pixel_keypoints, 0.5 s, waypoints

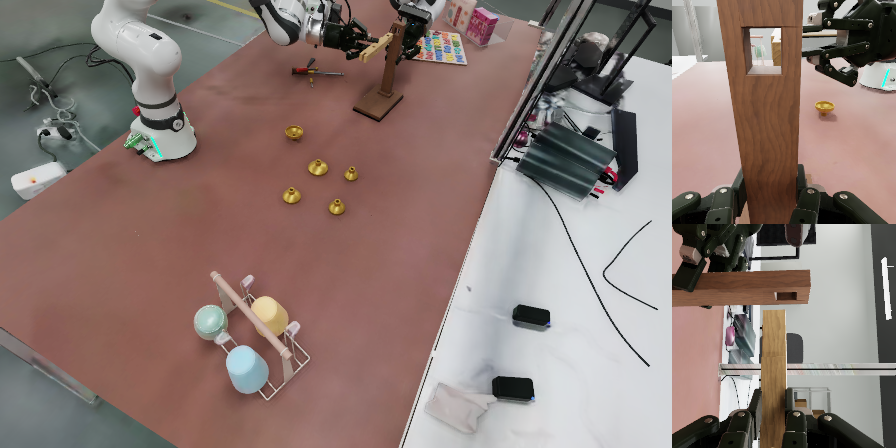R 127 -596 1200, 98 21 -3, 11 -59 -80, 22. L 208 -608 1333, -55 80 -25, -83 -48 28, 42. Camera 859, 7 -59 -80

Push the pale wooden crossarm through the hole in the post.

R507221499542235488543225503 L572222500554253496558256504
